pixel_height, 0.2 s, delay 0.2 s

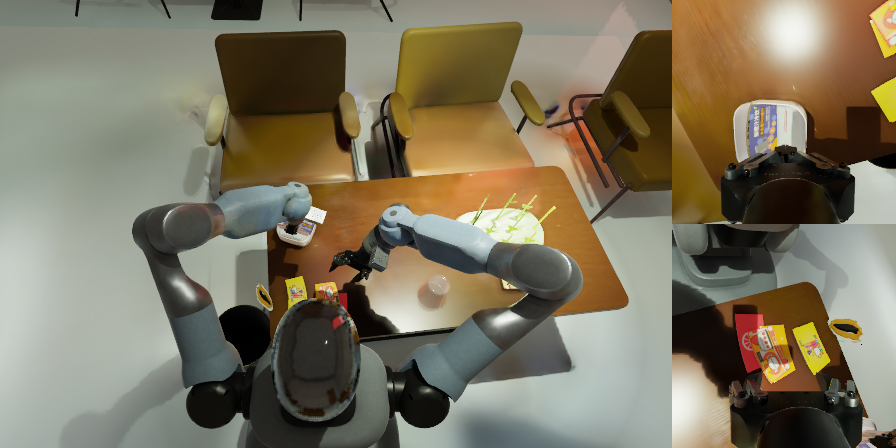R 39 1095 442, -46 88 -9, -87 -42 28, 74. L -114 1137 632, -8 96 27, -31 23 -92, 1. Camera 1231, 2 87 50, 100 -2 0

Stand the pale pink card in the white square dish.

R341276136500500500501 L295230078499500500499
